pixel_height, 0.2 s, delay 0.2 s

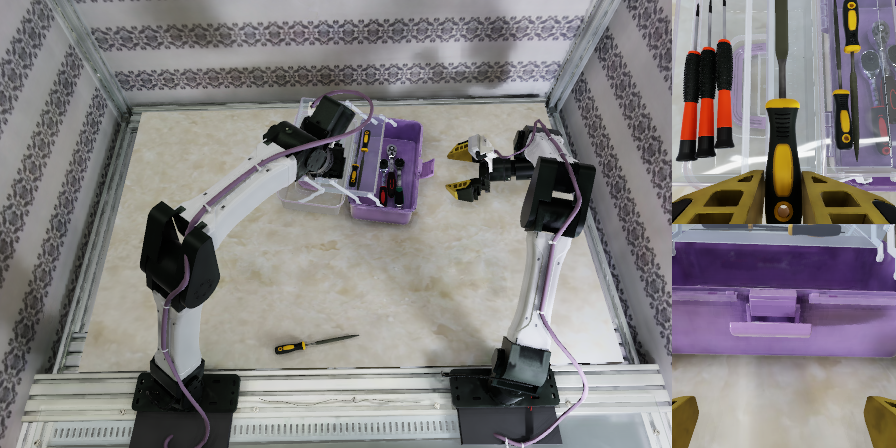R 256 915 660, -94 29 16, 16 -3 99, 84. L -39 778 590, 8 82 56, 99 2 -17, 16. Camera 965, -2 87 49, 100 2 0

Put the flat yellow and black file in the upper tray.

R451173051495500502501 L323153186499498499484
